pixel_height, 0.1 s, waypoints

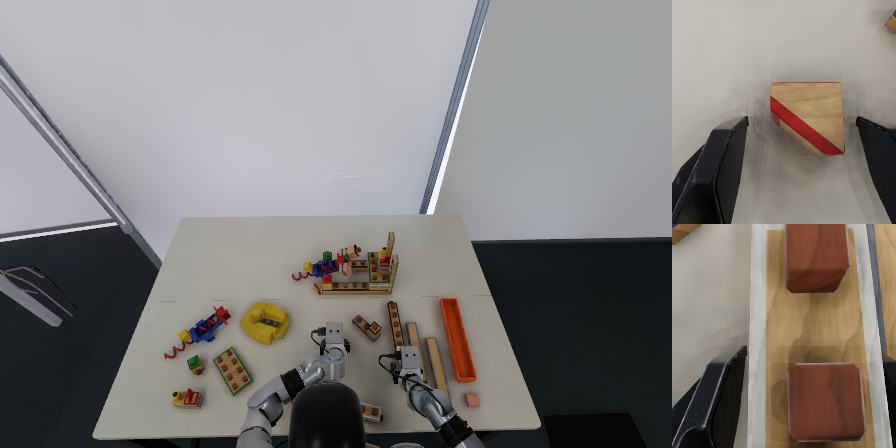R 195 995 347, -4 71 71, 100 1 4, 48. L -3 994 416, 1 72 69, 100 1 -2, 55. Camera 1015, 0 74 67, 100 0 0

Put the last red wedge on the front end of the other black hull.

R402364020501500500501 L335339018501500499501
